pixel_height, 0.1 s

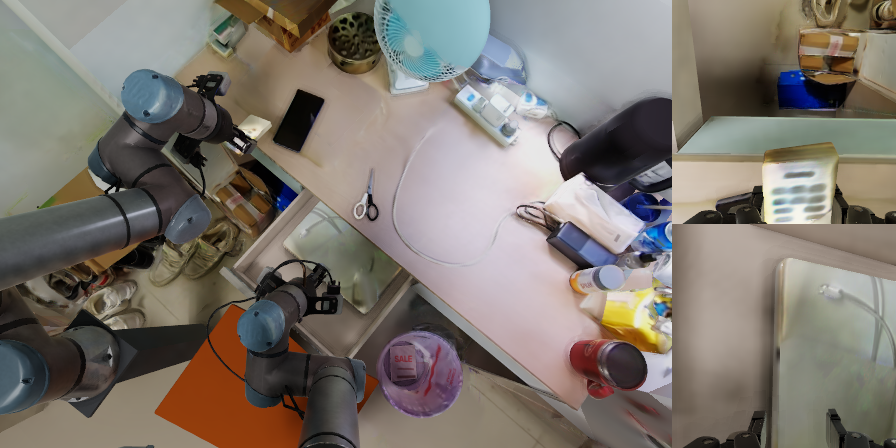R -42 935 79, 29 89 34, 56 -45 70, 46. L -211 784 389, 22 94 26, -76 0 65, 48. Camera 874, 0 97 23, 100 0 0

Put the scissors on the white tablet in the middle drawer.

R318269000488476496499 L243137089500500500460
